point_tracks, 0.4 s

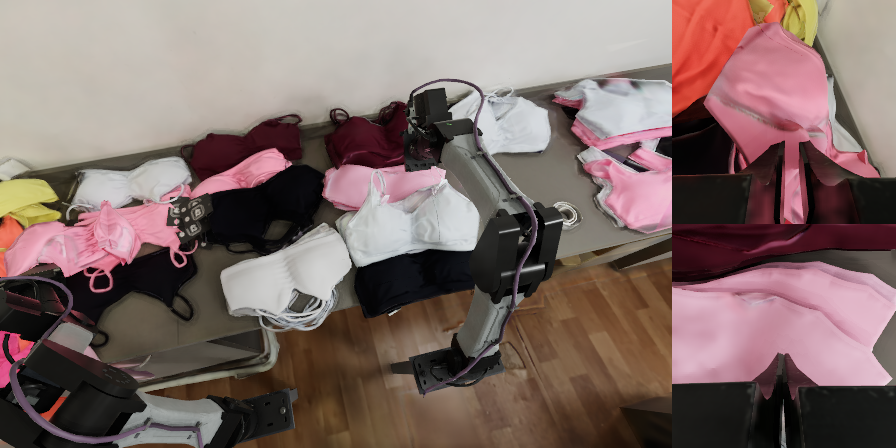R 195 -150 815, -7 -10 99, 99 -11 5, 0. L -648 94 689, -74 -49 46, 31 -86 -42, 9. Camera 802, 0 -43 -90
0: (426.2, 162.6, 0.696)
1: (406.3, 167.3, 0.814)
2: (413.8, 166.6, 0.815)
10: (63.2, 298.6, 0.634)
11: (44.0, 261.0, 0.683)
12: (45.2, 271.5, 0.695)

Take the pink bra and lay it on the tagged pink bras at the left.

0: (426.2, 162.6, 0.696)
1: (406.2, 167.3, 0.814)
2: (413.8, 166.6, 0.815)
10: (65.3, 301.7, 0.649)
11: (51.3, 266.9, 0.708)
12: (53.1, 273.8, 0.717)
